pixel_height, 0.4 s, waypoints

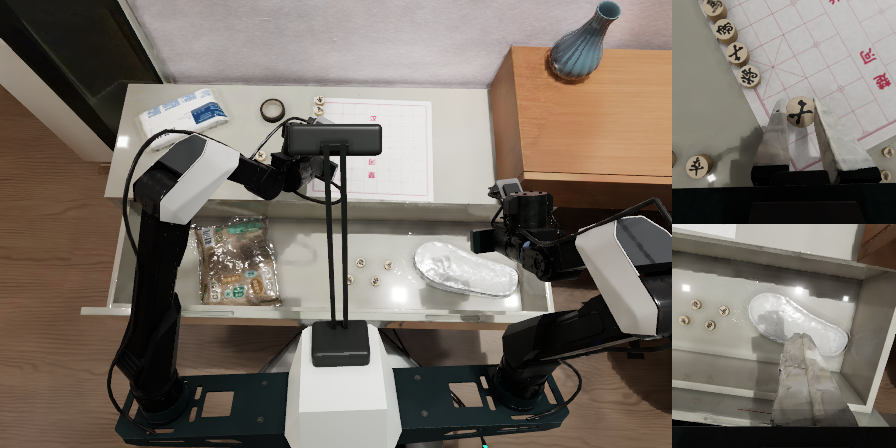R 307 859 273, -6 88 47, 99 0 12, 0. L -35 887 461, 33 73 60, 87 0 -49, 24. Camera 1230, -1 95 32, 100 1 0

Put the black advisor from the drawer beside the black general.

R488231371500500500500 L316149332500491500490
